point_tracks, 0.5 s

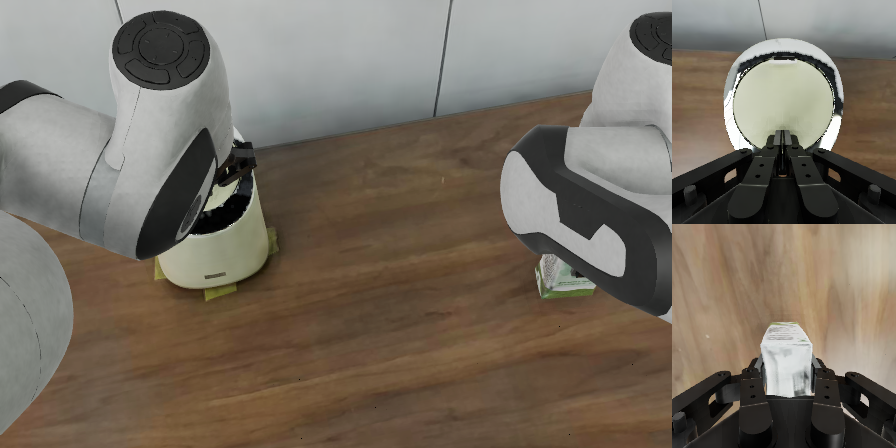R 256 24 1006, 0 50 86, 6 86 -50, 37. L -144 -37 997, -6 27 96, 97 -21 12, 2. Camera 1006, 0 -50 -87
0: (607.8, 185.1, 0.902)
1: (574.4, 223.3, 1.020)
2: (584.8, 270.6, 0.992)
10: (187.8, 148.9, 0.882)
11: (208.3, 186.4, 0.998)
12: (187.9, 190.8, 0.996)

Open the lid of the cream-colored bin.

0: (538.3, 279.4, 0.861)
1: (509.2, 308.4, 0.979)
2: (524.0, 359.3, 0.951)
10: (189.3, 151.0, 0.887)
11: (208.9, 188.0, 1.003)
12: (189.9, 192.0, 1.001)
